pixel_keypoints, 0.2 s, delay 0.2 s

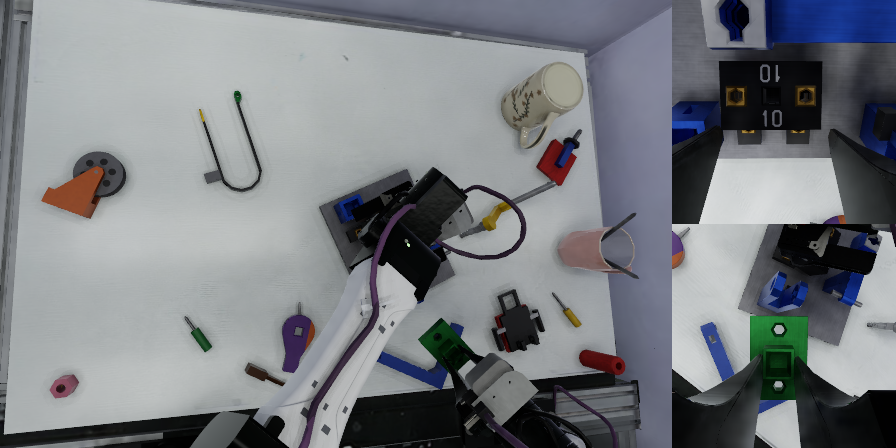R 162 179 525, -53 -56 64, 73 -68 1, 22. L 77 25 671, 21 -6 98, 42 90 -4, 80. Camera 700, 23 -12 -97

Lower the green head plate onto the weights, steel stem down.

R696821500615707500626692500 L541534492562560494536477491
